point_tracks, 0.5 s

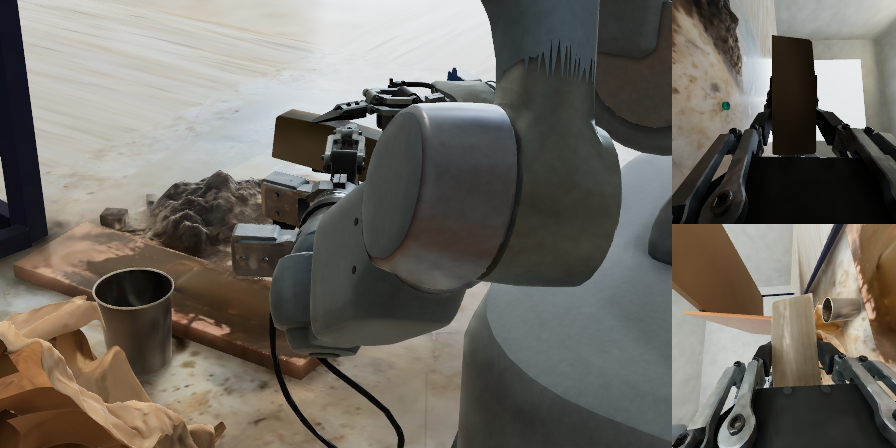R -16 -85 1200, -90 20 -39, 0 89 45, 54. L 17 -76 1182, 9 -46 89, -1 -89 -46, 53. Camera 697, 0 -89 -46
0: (419.2, 126.1, 1.246)
1: (321.0, 112.3, 1.183)
2: (321.7, 176.4, 1.217)
10: (342.5, 202.3, 1.076)
11: (351.7, 119.9, 1.166)
12: (351.7, 183.7, 1.199)

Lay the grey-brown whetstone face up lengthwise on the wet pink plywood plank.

0: (419.7, 127.0, 1.247)
1: (321.5, 124.2, 1.190)
2: (322.2, 167.3, 1.213)
10: (342.7, 200.9, 1.076)
11: (351.6, 105.2, 1.159)
12: (351.1, 194.0, 1.206)
